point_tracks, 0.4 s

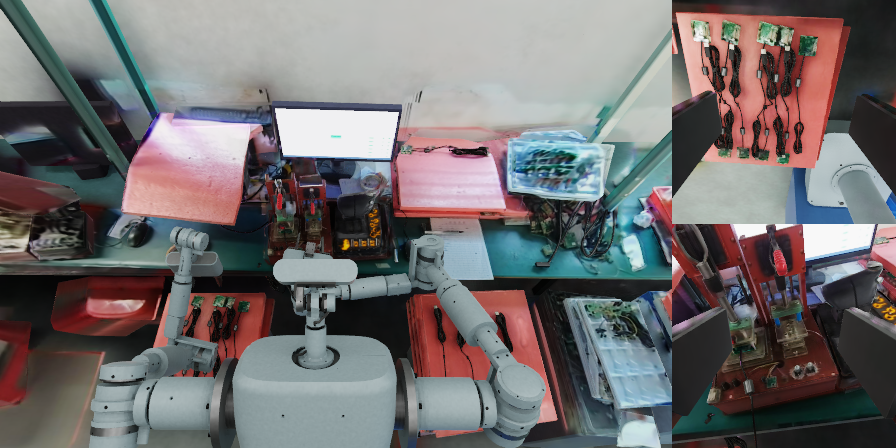R -87 55 1300, 1 -55 84, 98 17 10, 71. L -452 204 1349, -1 56 83, 100 0 2, 88. Camera 1389, 0 -55 -84
0: (307.8, 263.0, 1.200)
1: (296.9, 238.2, 1.295)
2: (323.5, 242.6, 1.304)
10: (196.5, 266.4, 1.250)
11: (221.9, 282.3, 1.350)
12: (190.8, 282.5, 1.348)

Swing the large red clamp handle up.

0: (286.6, 258.5, 1.223)
1: (270.6, 234.0, 1.304)
2: (297.2, 230.5, 1.314)
10: (196.6, 266.4, 1.249)
11: (221.9, 282.4, 1.350)
12: (190.8, 282.5, 1.348)
